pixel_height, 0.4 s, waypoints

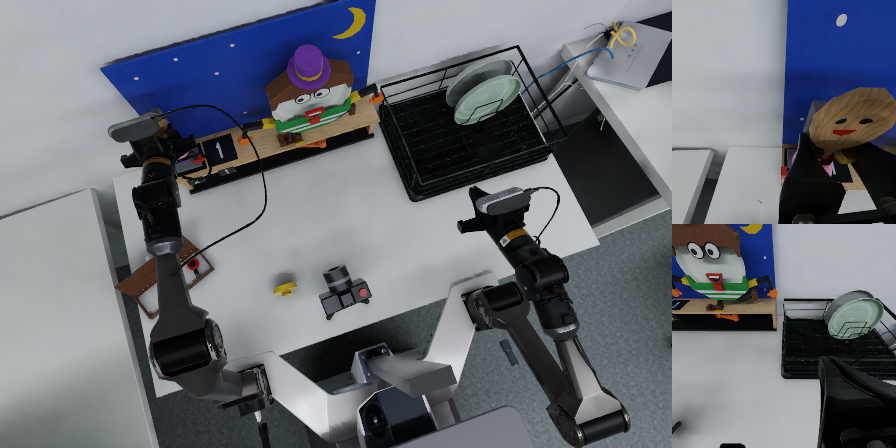R 284 812 300, -28 47 84, 94 -1 33, 0. L -364 773 418, -27 50 82, 95 -1 32, 41. Camera 1080, 0 96 28, 100 0 0

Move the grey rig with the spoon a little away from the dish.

R475193268500500500500 L163135297500501500459
